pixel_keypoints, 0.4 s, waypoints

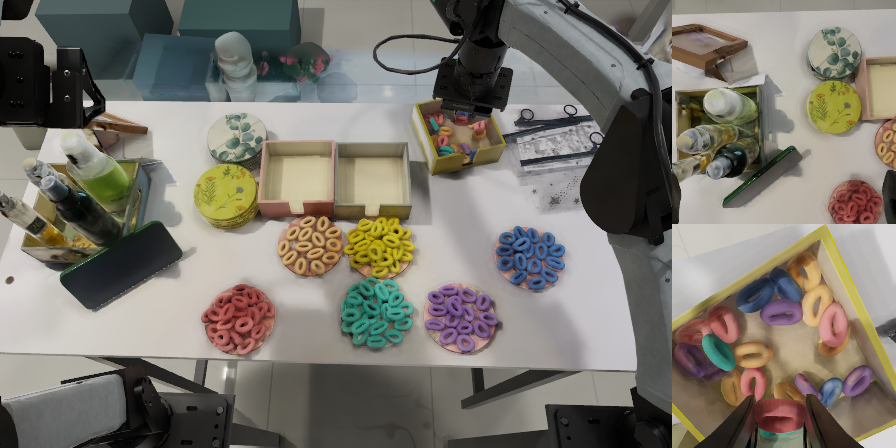R 200 -172 747, 8 32 94, 96 23 -17, 25. L -282 -119 457, 4 -7 100, 100 3 -4, 98. Camera 679, -2 -43 -90

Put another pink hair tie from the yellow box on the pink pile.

R635256436600334442626333452 L119268499
